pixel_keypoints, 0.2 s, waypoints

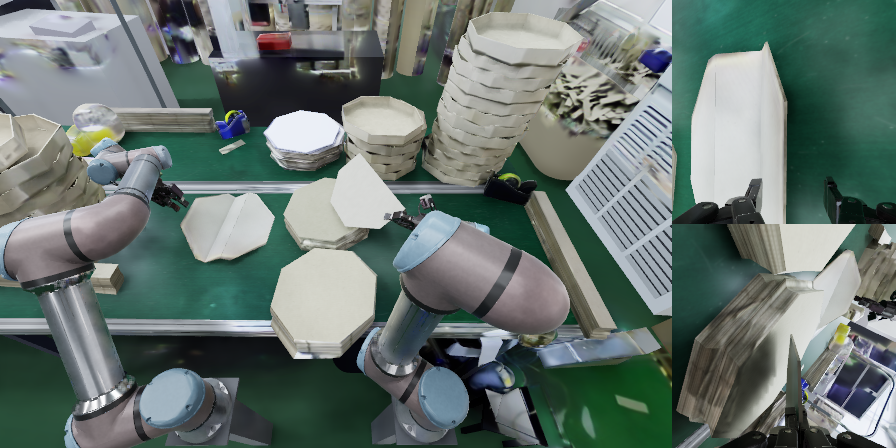R 184 -26 1028, -77 -22 60, -51 -34 -79, 3. L -609 -70 1147, 52 59 62, -85 26 46, 52. Camera 970, 1 -63 -77

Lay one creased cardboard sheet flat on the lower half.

R578496508547487502545485510 L319443500
